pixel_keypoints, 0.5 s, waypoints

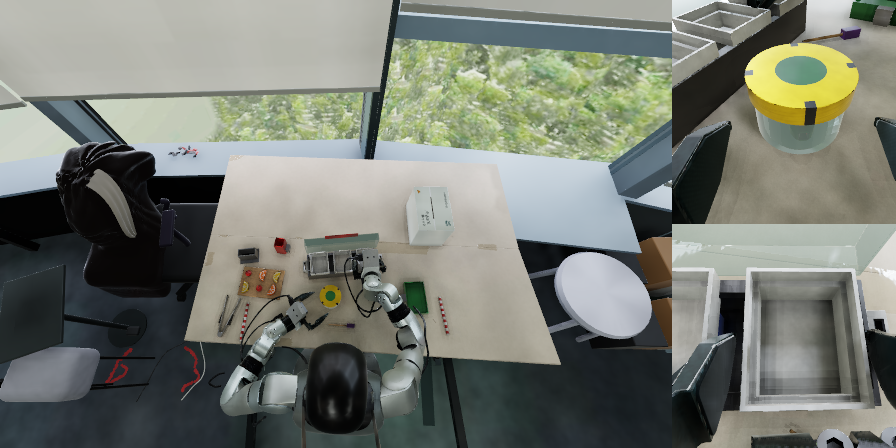R 107 131 1038, -5 -39 92, 100 -8 2, 74. L -58 267 983, 80 -39 45, 57 74 -37, 81. Camera 1050, -1 -43 -90

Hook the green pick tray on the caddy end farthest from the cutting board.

R537590470519560474543558473 L451649500492641498474599502
